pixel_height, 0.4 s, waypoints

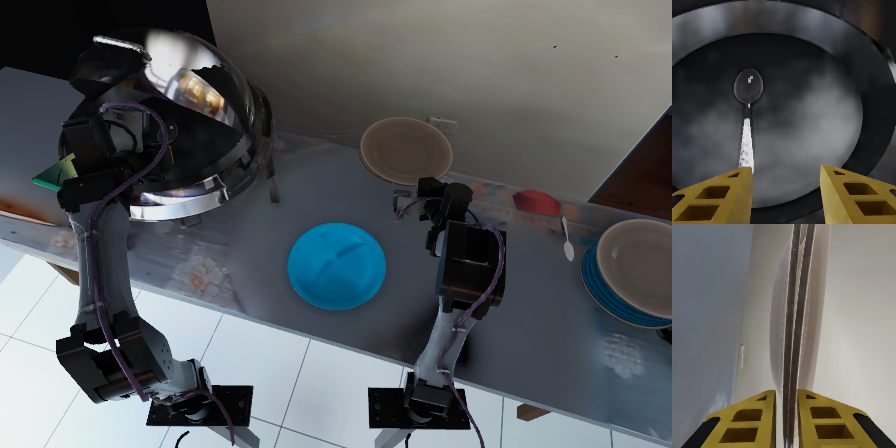R 236 807 682, -22 24 94, -4 -97 24, 7. L -352 591 572, 4 50 86, 100 -4 -2, 34. Camera 941, 2 83 56, 100 -2 0

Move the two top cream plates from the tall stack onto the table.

R380188104498467498493 L154156345499504503501
